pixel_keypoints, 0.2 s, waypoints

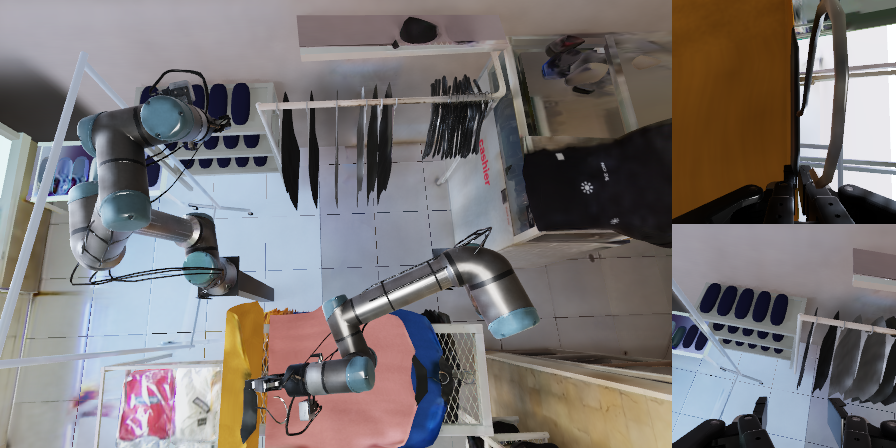R -322 -242 925, -9 -19 98, 98 -22 5, 53. L -219 412 932, -93 21 31, -35 -24 -90, 7. Camera 1492, 0 -26 -96

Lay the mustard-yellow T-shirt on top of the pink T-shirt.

R362354500363364500388355500 L465732514423738521427736513
